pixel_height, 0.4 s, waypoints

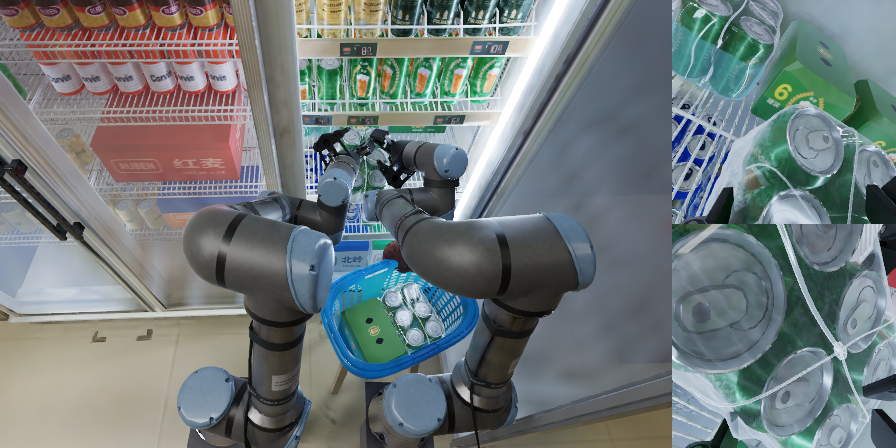R 144 859 812, -44 59 68, -64 -73 23, 88. L 66 857 802, 18 50 85, 82 -55 15, 88. Camera 984, 2 84 54, 100 -2 0

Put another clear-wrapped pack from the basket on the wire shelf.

R376148124501498501500 L353151125502501499499
